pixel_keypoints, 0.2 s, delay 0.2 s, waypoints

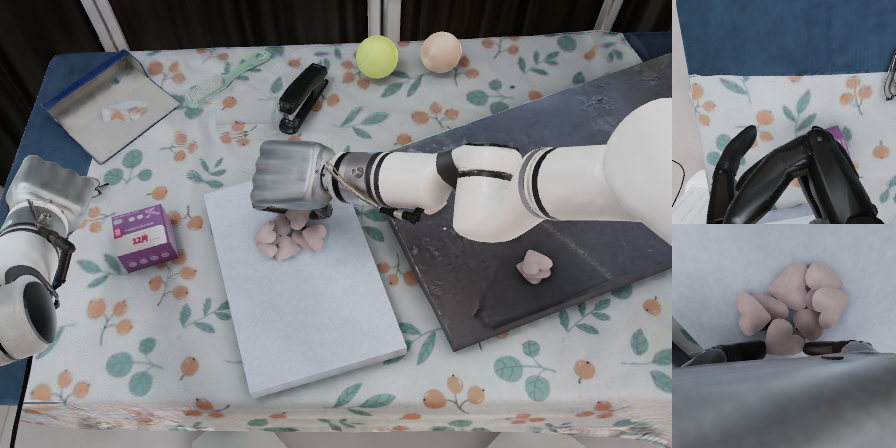R -49 -16 819, 5 50 86, -97 -17 15, 31, tips -13 96 121, -24 123 139, -27 82 85, -45 82 84, -55 84 61. L -338 19 756, -4 61 79, 7 -79 61, 53, tips 32 87 125, 48 131 135, 39 81 78, 58 80 75, 65 81 53. Camera 740, -7 -50 -86

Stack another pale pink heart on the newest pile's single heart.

R451392489475477492450470489t500500501i500500500m500500500r500500500l500500500 L188425502235487503213564499t500501499i500499500
